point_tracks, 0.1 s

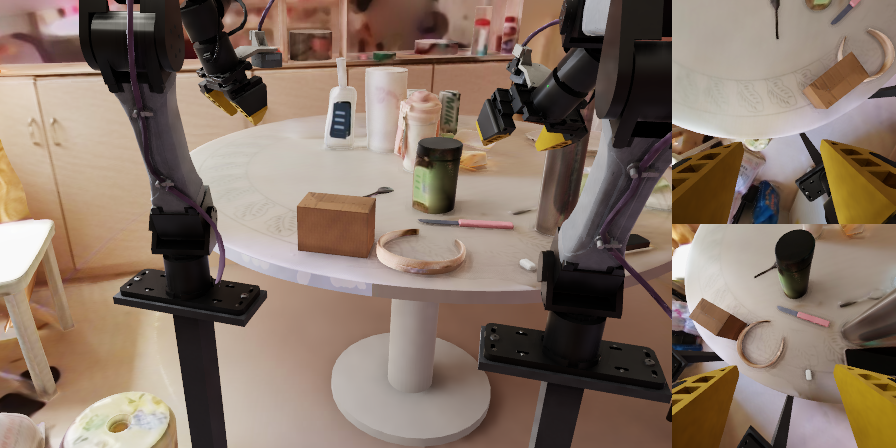R 277 -130 831, -30 47 83, 94 3 33, 93. L -157 -190 916, 30 74 61, 63 33 -70, 72. Camera 430, 0 -91 -41
0: (565.3, 87.3, 0.732)
1: (483.4, 137.3, 0.813)
2: (544.5, 143.1, 0.850)
10: (213.0, 46.5, 0.843)
11: (257.8, 117.5, 0.883)
12: (230.5, 107.8, 0.948)

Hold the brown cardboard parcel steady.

0: (547.5, 97.7, 0.747)
1: (462.7, 139.8, 0.818)
2: (515.6, 141.3, 0.873)
10: (216.9, 56.9, 0.842)
11: (260.2, 128.7, 0.873)
12: (241.8, 116.4, 0.946)
